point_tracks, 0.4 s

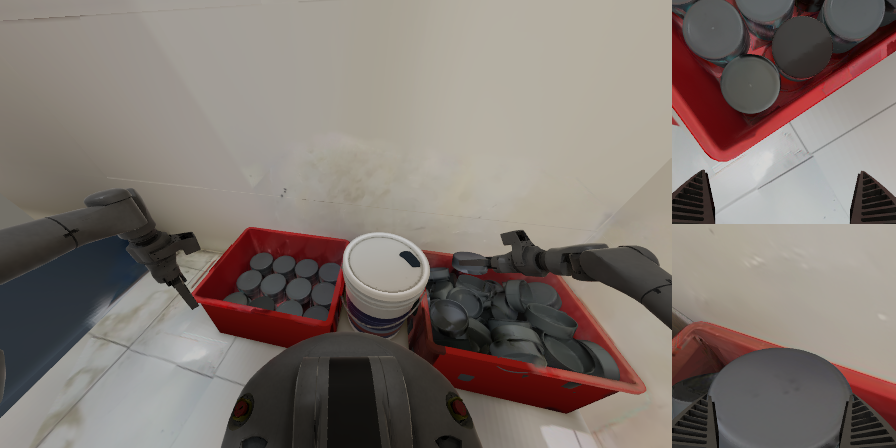R 545 146 815, -16 18 97, 98 -9 18, 105. L -483 224 677, 1 79 62, 69 44 -57, 118. Base. Camera 983, -1 -78 -62
0: (503.4, 261.0, 0.698)
1: (460.5, 263.0, 0.803)
2: (487.9, 259.2, 0.826)
10: (169.7, 268.6, 0.603)
11: (194.8, 306.7, 0.637)
12: (182.6, 280.1, 0.716)
base: (0.000, 0.000, 0.000)

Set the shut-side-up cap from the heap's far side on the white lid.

0: (509.1, 242.4, 0.641)
1: (463.0, 246.9, 0.747)
2: (491.1, 243.1, 0.768)
10: (169.7, 268.6, 0.603)
11: (194.8, 306.8, 0.637)
12: (182.5, 279.9, 0.717)
